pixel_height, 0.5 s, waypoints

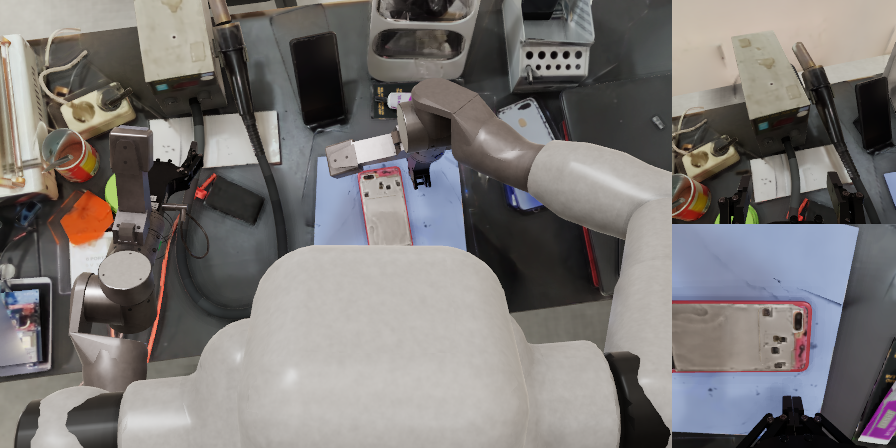R 125 1303 345, 0 100 1, -15 -1 99, 0. L -236 1112 325, 6 55 83, 100 1 -8, 70. Camera 1348, 0 98 19, 100 0 0

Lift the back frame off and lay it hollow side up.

R407175015499499500500
